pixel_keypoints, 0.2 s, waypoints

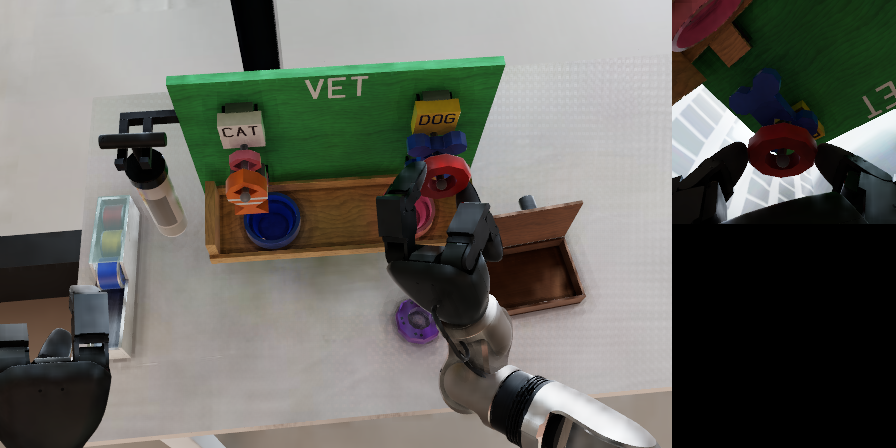R 97 -39 652, 13 -94 31, -79 -29 -55, 50, tips -14 52 130, -15 112 127, -47 42 59. L -231 80 617, -23 -60 76, 47 -76 -45, 46, tips 10 56 126, 10 110 133, 45 42 55. Camera 776, 0 -44 -90

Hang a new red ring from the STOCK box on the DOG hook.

R591614510623440502583413518i500501500m500500500 L230802499251591497226676501t500501500i500499500
